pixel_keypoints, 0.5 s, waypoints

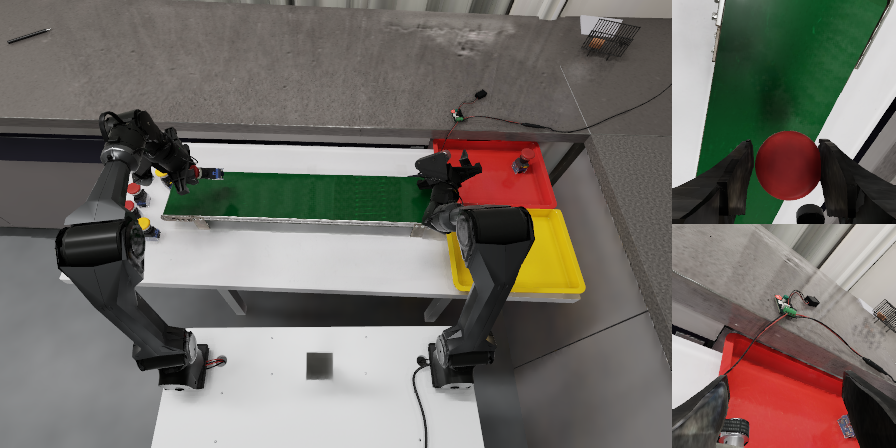R 295 -165 968, 30 -70 64, 78 -20 -59, 71. L -338 -121 886, 13 25 96, -29 -92 27, 37. Camera 896, 0 -50 -87

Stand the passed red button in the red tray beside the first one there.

R571454468557418474577379449 L369384533408396512416410507
